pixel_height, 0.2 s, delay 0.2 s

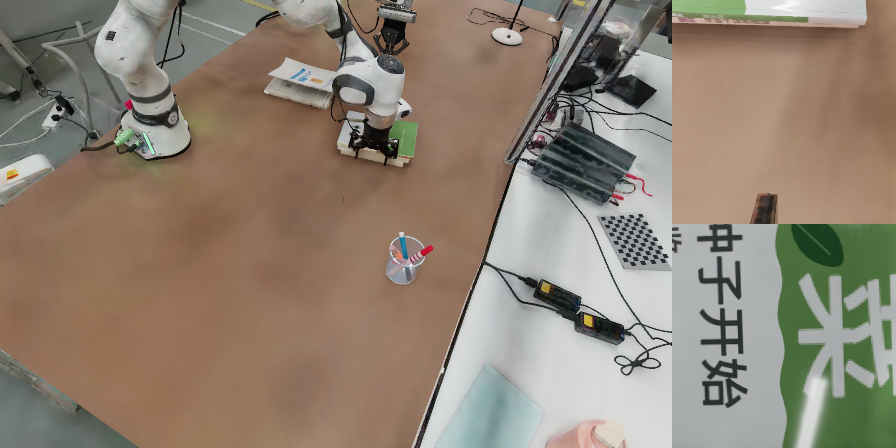R 178 874 917, 2 100 8, 97 0 -23, 88. L 235 760 1289, -12 87 -48, -98 -3 19, 0. Camera 881, 6 80 60, 100 -8 0

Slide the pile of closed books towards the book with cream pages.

R377147007501495500500 L389072089500493498501
